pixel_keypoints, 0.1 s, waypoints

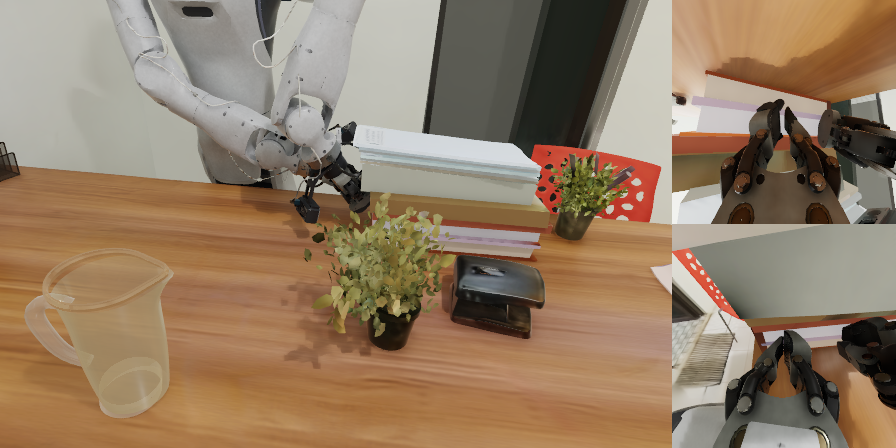R 81 -90 1046, 93 36 -2, -20 48 -86, 0. L 60 -43 976, 53 63 56, -38 -42 83, 0. Camera 498, 4 -87 -50

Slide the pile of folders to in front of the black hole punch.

R482419504529443505528448505 L492415502520468502523473502
